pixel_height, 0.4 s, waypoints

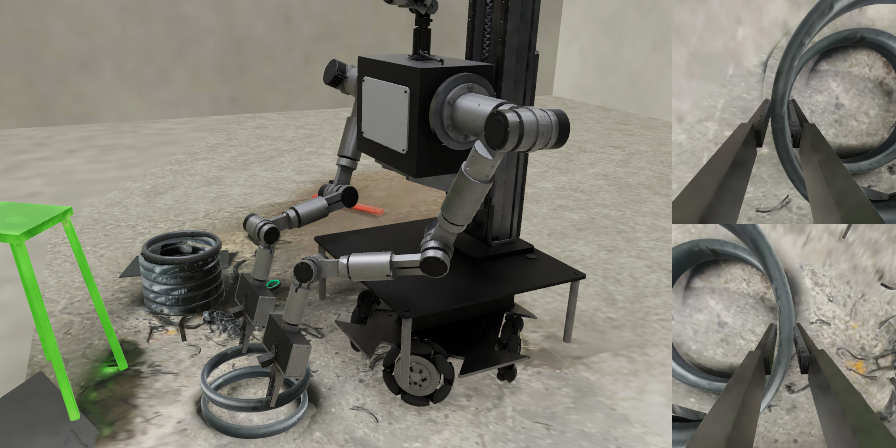R -241 862 1440, -25 96 -12, -42 0 91, 17. L -146 860 1212, -26 96 -12, -42 1 91, 17. Base. Camera 967, 0 34 94, 100 0 0

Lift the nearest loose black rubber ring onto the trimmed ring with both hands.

R242356073500500500483 L270409075500500500483 B500500500
